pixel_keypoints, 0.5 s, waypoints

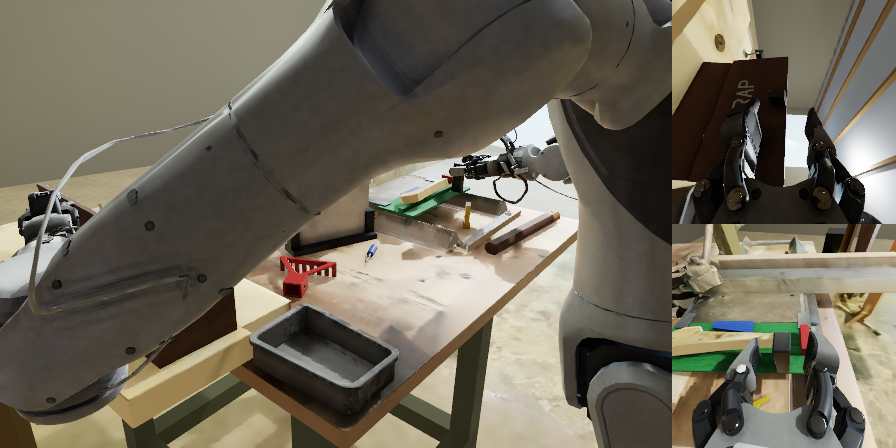R 297 -133 1210, -73 0 68, 65 -28 71, 54. L -304 -1 536, -48 -30 82, -6 -93 -37, 50. Camera 427, 0 -93 -37

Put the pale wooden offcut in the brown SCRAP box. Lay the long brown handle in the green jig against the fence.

R699401472642423459652410471 L206430422228363473221470441
